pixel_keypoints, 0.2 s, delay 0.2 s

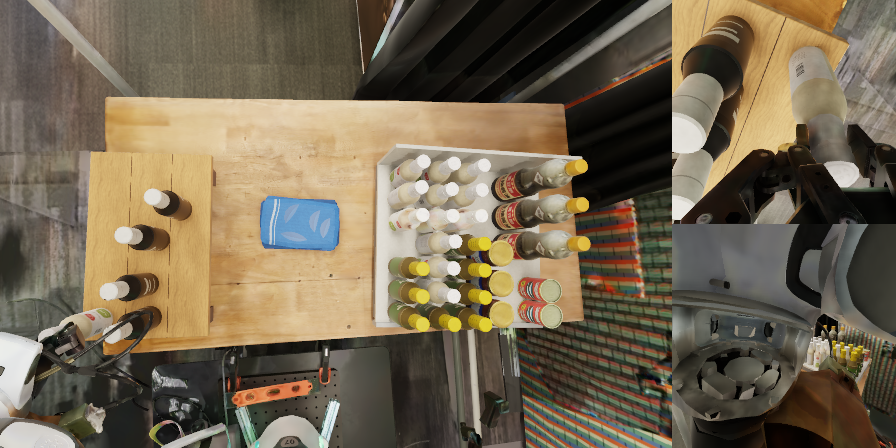R -446 179 603, -23 -15 96, -91 37 -16, 29. Camera 912, 14 -9 -99

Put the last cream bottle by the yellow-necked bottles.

R153739379215667400201675407
